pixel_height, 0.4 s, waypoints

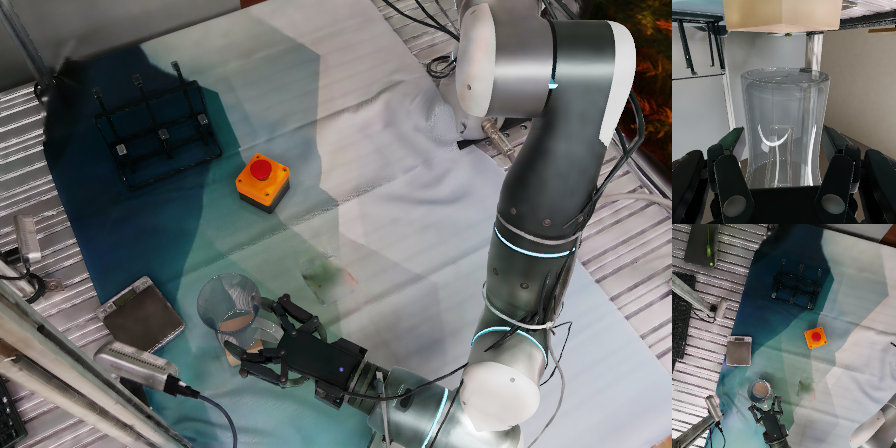R -120 852 284, -89 -1 45, -45 0 -89, 68. Camera 998, 3 88 47, 100 -3 0

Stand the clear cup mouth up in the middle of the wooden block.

R239324135501500500460
